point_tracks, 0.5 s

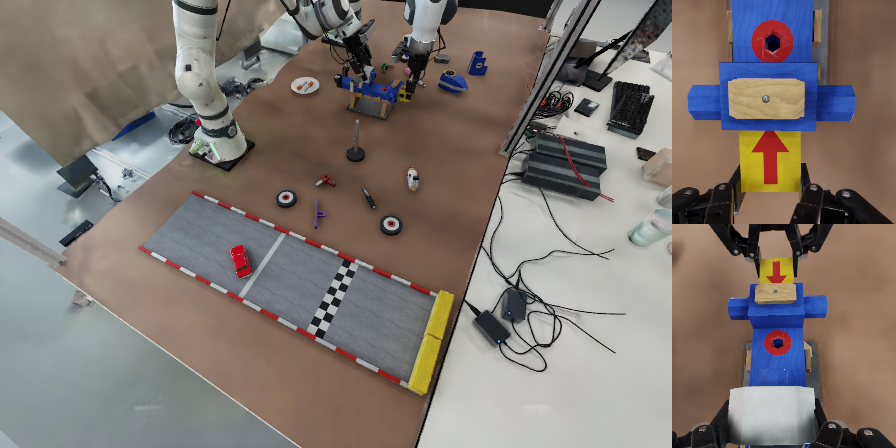R 135 -631 1278, 48 65 59, -42 76 -50, 66. L 310 -544 1261, -1 55 83, 42 -75 51, 45. Camera 869, -2 -56 -83
0: (355.6, 46.3, 1.208)
1: (371.7, 69.6, 1.299)
2: (364.2, 79.9, 1.257)
10: (417.0, 64.9, 1.161)
11: (412.6, 89.3, 1.278)
12: (408.0, 97.7, 1.245)

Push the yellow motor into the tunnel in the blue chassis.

0: (357.2, 48.4, 1.208)
1: (371.2, 74.1, 1.291)
2: (367.3, 79.6, 1.269)
10: (408.7, 64.4, 1.170)
11: (403.6, 91.1, 1.277)
12: (401.6, 94.3, 1.264)
